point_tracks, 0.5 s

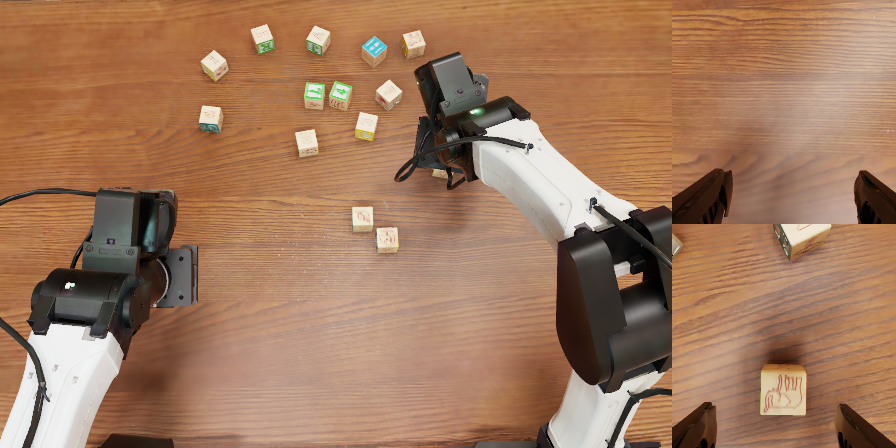R 160 -108 920, 7 -7 100, 99 15 -6, 57. L -212 53 797, -4 -7 100, 100 -1 4, 55. Camera 909, 0 -33 -94
0: (457.6, 144.2, 0.800)
1: (421.0, 145.0, 0.922)
2: (474.3, 152.9, 0.917)
10: (139.3, 281.4, 0.677)
11: (195.8, 266.0, 0.798)
12: (134.8, 266.8, 0.796)

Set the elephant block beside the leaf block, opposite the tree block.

0: (460.1, 156.8, 0.830)
1: (425.6, 157.2, 0.952)
2: (476.9, 165.0, 0.947)
10: (139.6, 281.6, 0.678)
11: (196.9, 266.3, 0.799)
12: (135.2, 267.1, 0.796)
